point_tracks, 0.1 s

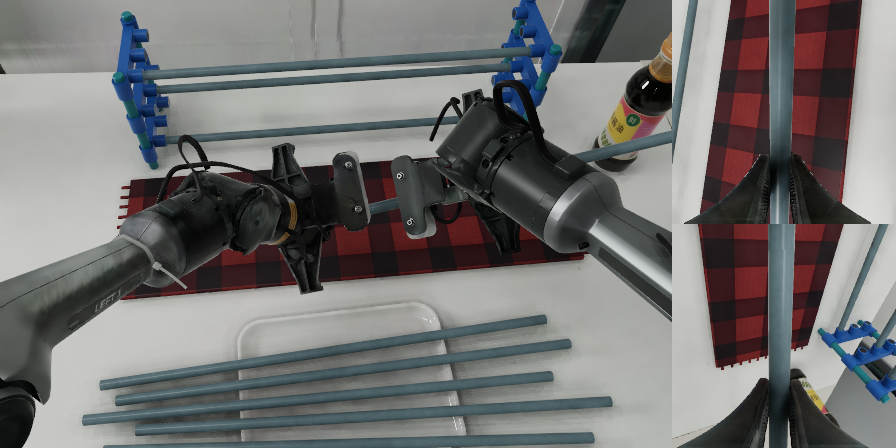R 172 -49 648, 28 3 96, -21 -97 9, 12. L -17 -4 707, 34 3 94, 20 97 -10, 12. Camera 717, 1 -54 -84
0: (488.1, 166.5, 0.533)
1: (494.9, 193.6, 0.647)
2: (488.3, 165.5, 0.650)
10: (278.3, 216.5, 0.595)
11: (324.4, 233.3, 0.706)
12: (319.2, 207.5, 0.709)

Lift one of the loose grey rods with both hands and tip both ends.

0: (489.5, 168.2, 0.531)
1: (497.8, 189.3, 0.644)
2: (493.5, 171.7, 0.646)
10: (282.5, 217.7, 0.595)
11: (329.1, 228.1, 0.705)
12: (325.6, 211.9, 0.707)
